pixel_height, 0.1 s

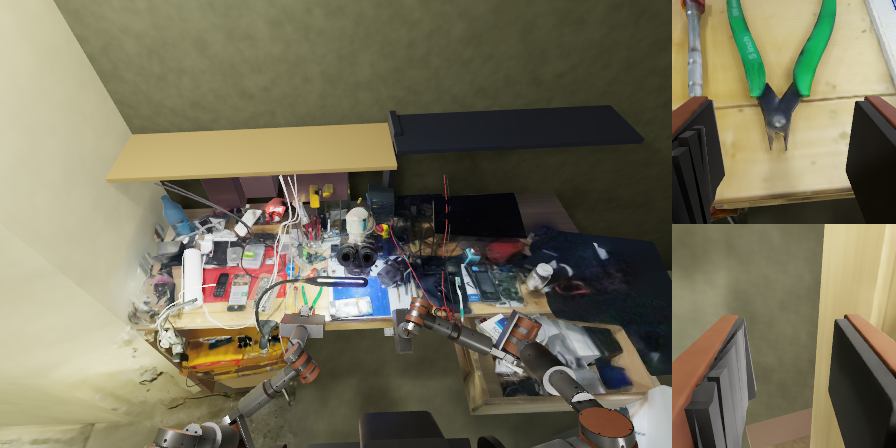R 189 1234 499, -2 94 35, -3 -35 94, 24. L -142 1158 544, 4 67 74, 100 0 -6, 39. Camera 1226, -2 77 64, 100 3 0

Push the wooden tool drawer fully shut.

R397333000500500499501 L308313068500500500499
